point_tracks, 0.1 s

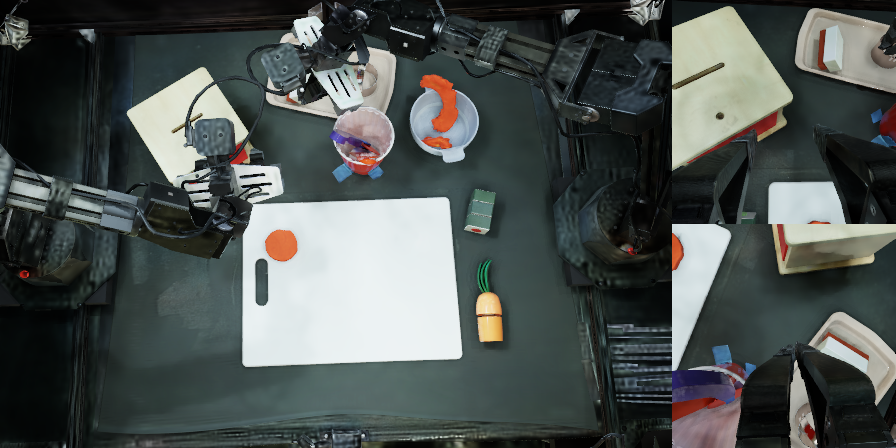R -50 -199 980, -43 35 83, -45 -88 14, 0. L -153 -105 959, -1 -57 82, 99 -10 -6, 44. Camera 1053, -1 -24 -97
0: (337.8, 54.3, 0.881)
1: (307.5, 103.8, 0.979)
2: (301.9, 93.0, 0.982)
10: (227.0, 197.7, 0.860)
11: (257.6, 153.6, 0.957)
12: (216.9, 158.1, 0.960)

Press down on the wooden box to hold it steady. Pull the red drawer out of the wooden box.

0: (320.4, 51.7, 0.875)
1: (286.9, 102.5, 0.968)
2: (281.8, 91.5, 0.971)
10: (227.3, 214.2, 0.873)
11: (251.9, 164.5, 0.967)
12: (211.1, 170.3, 0.967)
